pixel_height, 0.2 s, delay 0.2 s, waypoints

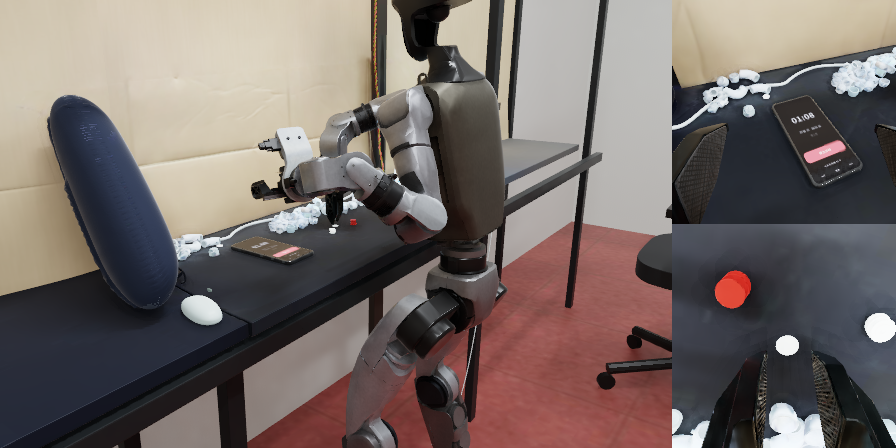R -5 383 1320, 1 100 0, -39 0 -92, 23. L -102 234 1010, -46 29 84, 87 -2 49, 82. Camera 404, 0 29 96, 100 1 0

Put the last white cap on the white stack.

R336223009500500500483 L278185170
